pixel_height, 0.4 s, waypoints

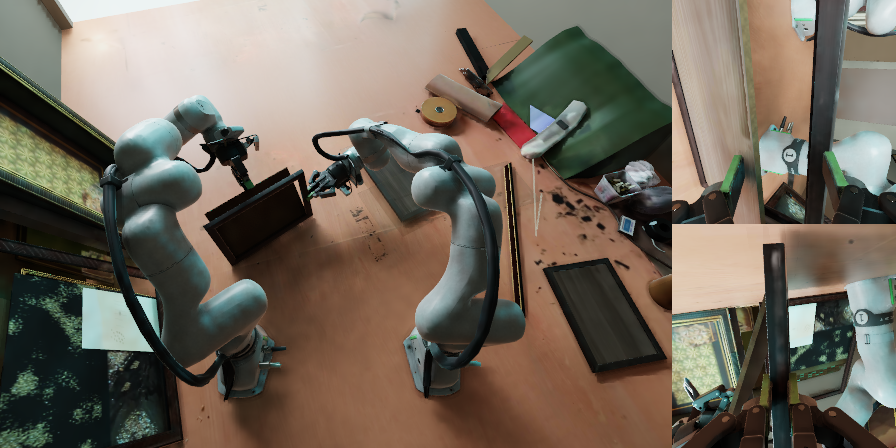R -80 1040 683, -78 26 -57, 56 -10 -82, 17. L -262 940 636, 53 39 -75, 24 -92 -31, 71. Camera 1168, 2 88 48, 100 -2 0

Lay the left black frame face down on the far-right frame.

R308196128500500500483 L248192200545503530499
